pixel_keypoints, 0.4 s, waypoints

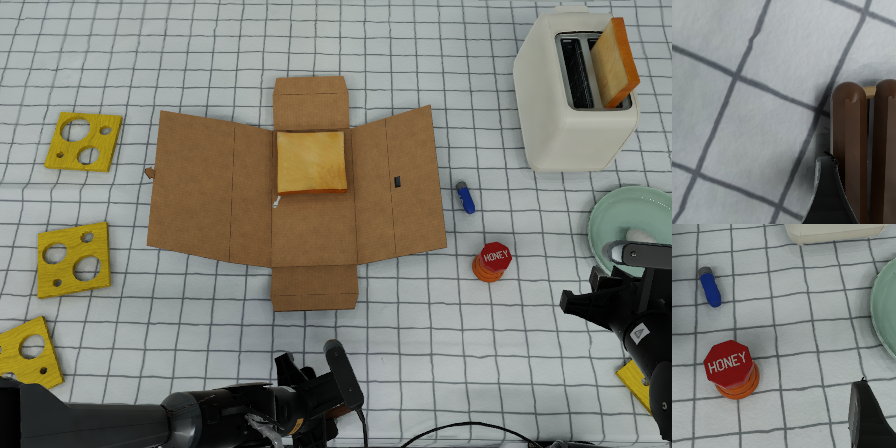R 327 65 695, 7 -37 93, 99 9 -4, 16. L -19 254 805, 32 25 92, 39 85 -36, 44. Camera 857, 0 -39 -92

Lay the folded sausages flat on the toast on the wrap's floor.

R812660500756578500782582500 L452774484488780496483759477
